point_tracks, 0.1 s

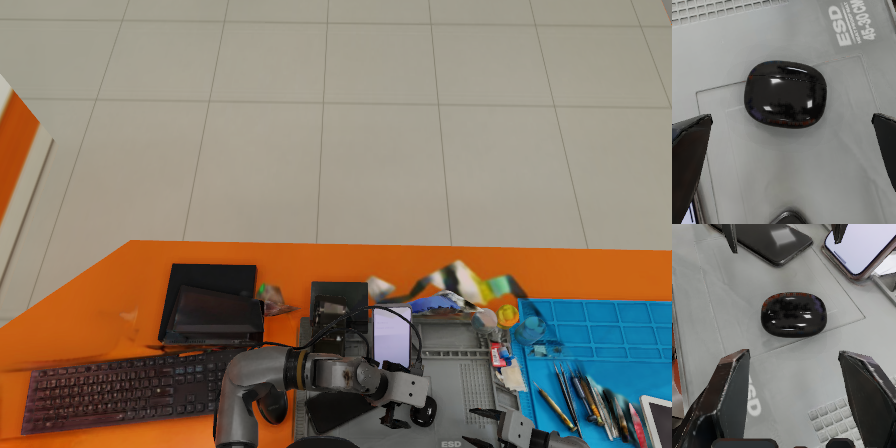R 250 370 918, -80 -4 59, 37 -81 44, 45. L 140 337 942, 65 49 58, -23 86 -46, 77. Camera 1066, -1 -47 -88
0: (540.7, 445.6, 0.847)
1: (467.8, 443.3, 0.904)
2: (476.7, 408.3, 0.932)
10: (371.4, 383.5, 0.872)
11: (405.7, 429.7, 0.919)
12: (414.3, 377.0, 0.964)

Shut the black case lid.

done
